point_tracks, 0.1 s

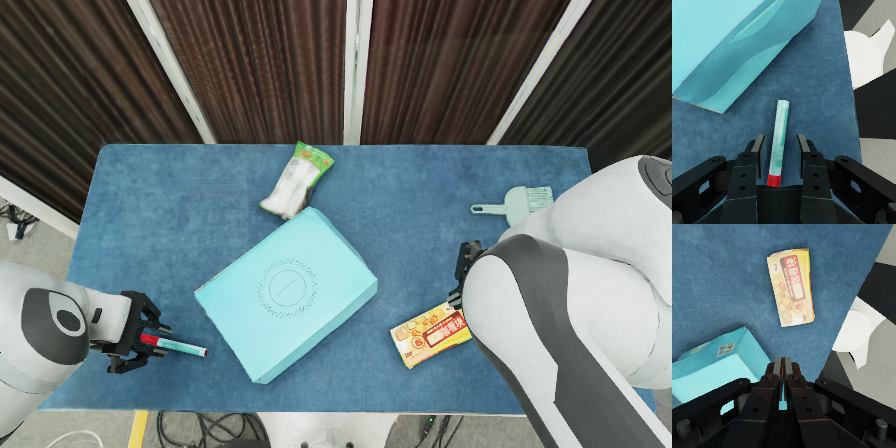R 179 108 604, -25 41 88, 25 90 -35, 1. L -318 211 754, 36 43 83, -10 90 -42, 28. Camera 868, -1 -36 -93
0: (511.0, 272.9, 0.499)
1: (457.2, 291.8, 0.607)
2: (462.5, 305.9, 0.600)
10: (105.3, 325.7, 0.655)
11: (155.8, 354.5, 0.744)
12: (163.1, 327.6, 0.764)

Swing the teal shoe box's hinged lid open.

0: (465.0, 216.8, 0.589)
1: (415.3, 249.7, 0.685)
2: (421.9, 260.2, 0.679)
10: (113.8, 339.1, 0.655)
11: (174.4, 368.2, 0.729)
12: (175.7, 342.2, 0.757)
